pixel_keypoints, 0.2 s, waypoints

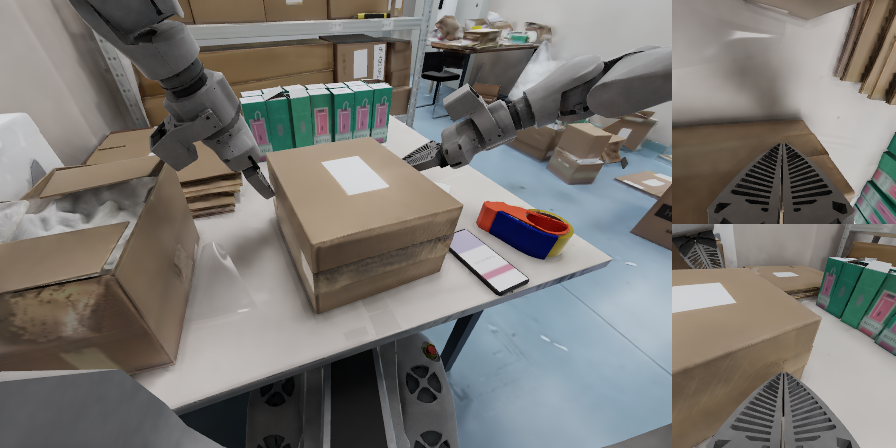R 141 -127 637, -78 30 55, 22 -70 68, 0. L -138 -63 551, 22 49 84, -43 -73 54, 0. Base. Camera 1162, -2 -78 -63

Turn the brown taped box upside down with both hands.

R609393513 L405402514432456512435467513 B500500500
